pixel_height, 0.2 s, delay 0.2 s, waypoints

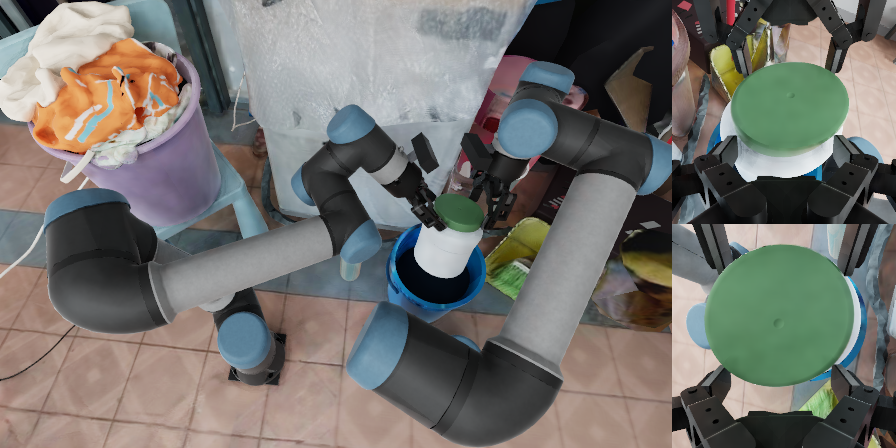R 318 651 419, -11 95 -30, -1 30 96, 85. L 228 655 420, 70 69 -19, 2 -29 -96, 85. Camera 1089, 2 86 51, 100 -2 0

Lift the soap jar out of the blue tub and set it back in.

R475220411501502500501 L435220410500502497499
